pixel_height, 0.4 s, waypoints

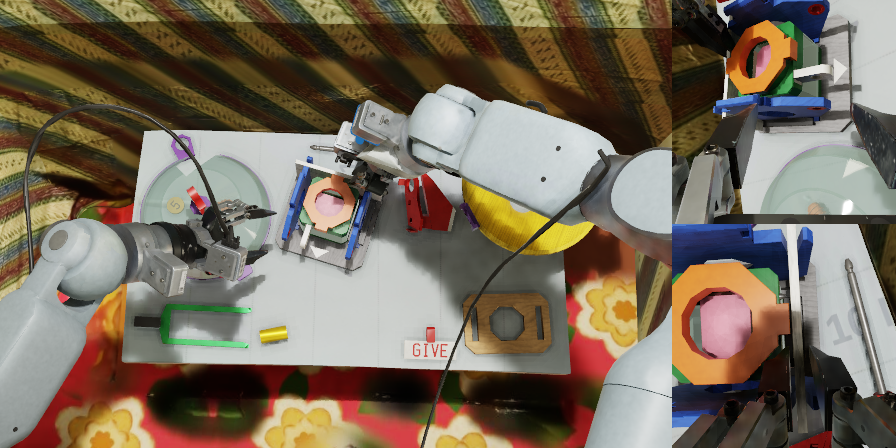R 28 1232 414, -36 93 10, 30 1 95, 14. L -100 1191 317, 68 67 29, -22 57 -80, 60. Camera 1316, 0 96 27, 100 0 0

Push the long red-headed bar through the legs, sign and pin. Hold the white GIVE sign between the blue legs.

R361174109500499500502 L297256109491495501499
